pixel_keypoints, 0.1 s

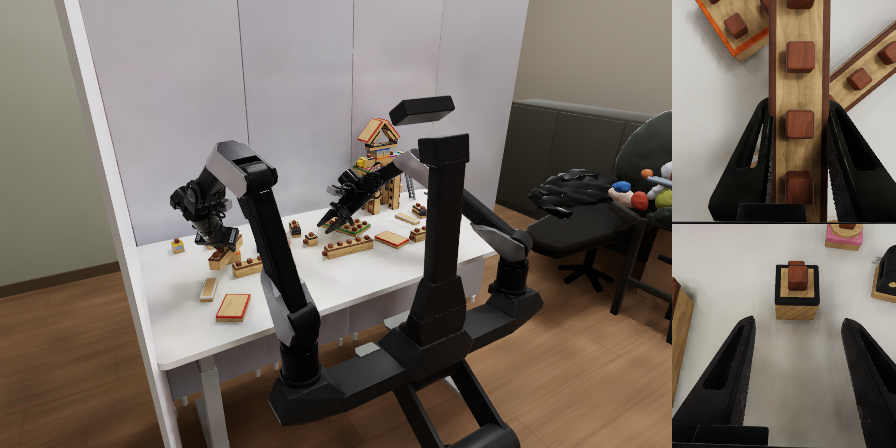R -37 10 1344, -76 63 -18, -48 -35 80, 50. L -300 67 1135, 11 49 86, 99 5 -15, 31. Camera 613, 0 -91 -41

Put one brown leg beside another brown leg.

R516470500495511497483498503 L378500496400533495394532494
